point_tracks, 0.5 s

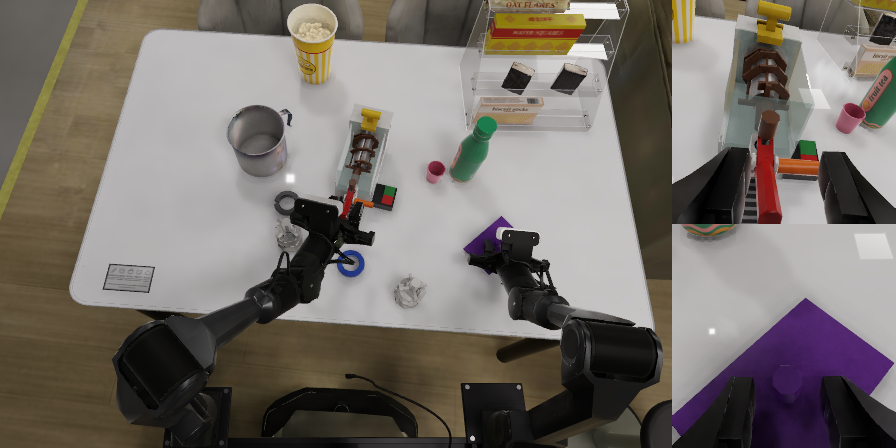R 358 50 1007, 7 -44 90, 99 10 -3, 33. L 17 -34 887, 39 -63 67, 92 25 -29, 35. Camera 978, 1 -38 -92
0: (514.6, 276.5, 0.900)
1: (487.0, 245.6, 1.008)
2: (511.4, 248.0, 1.006)
10: (319.4, 247.9, 0.807)
11: (358.2, 209.9, 0.879)
12: (331.7, 203.0, 0.895)

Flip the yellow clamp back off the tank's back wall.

0: (525.9, 239.3, 0.817)
1: (497.0, 195.7, 0.905)
2: (524.8, 196.9, 0.903)
10: (332.5, 178.3, 0.773)
11: (382.9, 171.7, 0.862)
12: (330.7, 158.3, 0.894)
